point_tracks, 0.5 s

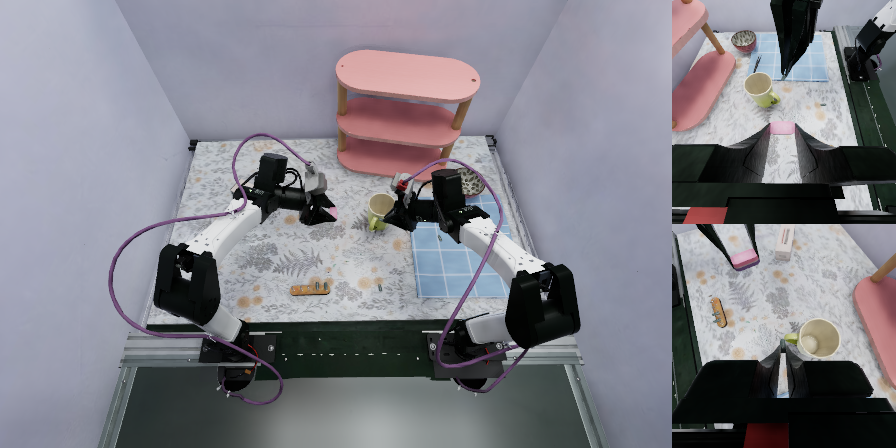R 140 -17 927, -83 -5 56, 37 -79 48, 7. L -10 -33 896, 95 11 29, 4 87 -49, 36. Camera 949, -1 -51 -86
0: (429.7, 219.7, 0.861)
1: (385.4, 221.6, 0.921)
2: (388.3, 214.1, 0.934)
10: (287.6, 205.8, 0.862)
11: (332.6, 220.8, 0.883)
12: (331.9, 202.8, 0.910)

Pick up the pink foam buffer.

0: (406.5, 208.0, 0.859)
1: (363.3, 221.9, 0.902)
2: (363.3, 215.0, 0.914)
10: (290.7, 207.8, 0.862)
11: (335.3, 222.5, 0.882)
12: (335.2, 208.0, 0.906)
